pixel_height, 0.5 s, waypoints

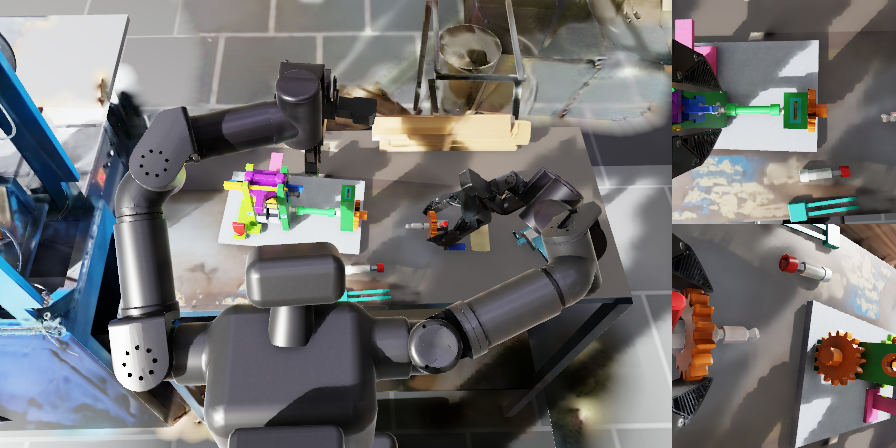R 225 1246 749, -75 67 -2, -5 -3 100, 74. L -52 1029 779, -1 100 -1, -9 -1 -100, 33. Camera 1276, 0 85 52, 100 0 0

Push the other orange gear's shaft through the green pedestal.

R396205120460513495486 L314166247500500500501
